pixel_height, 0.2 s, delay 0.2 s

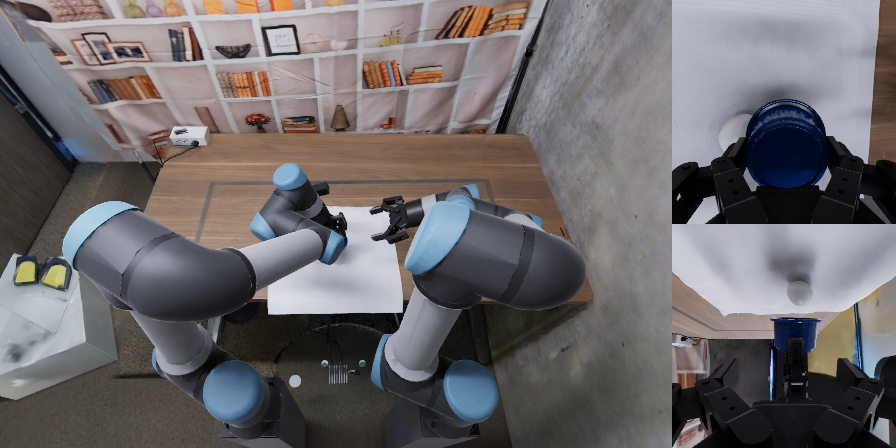R 104 899 614, -90 43 0, 0 0 -100, 85. L -20 943 601, 35 94 0, 94 -35 0, 63. Camera 1062, 0 82 57, 100 1 0

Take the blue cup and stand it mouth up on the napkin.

R373225162500500500500 L342231128501500451460
